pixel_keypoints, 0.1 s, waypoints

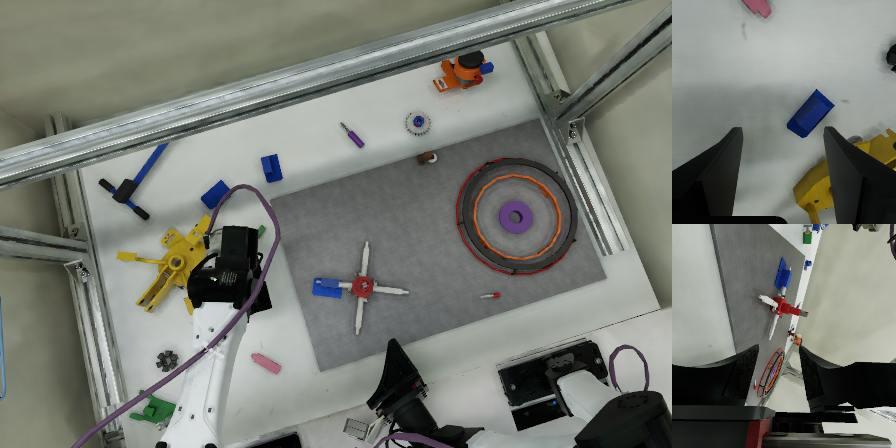R 107 237 843, -50 -68 54, -25 -48 -84, 63. L -192 159 864, -29 14 95, -92 24 -31, 68. Camera 956, 0 -19 -98

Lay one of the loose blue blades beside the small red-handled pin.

R598779500561700503554683497 L402637509374645506411606505
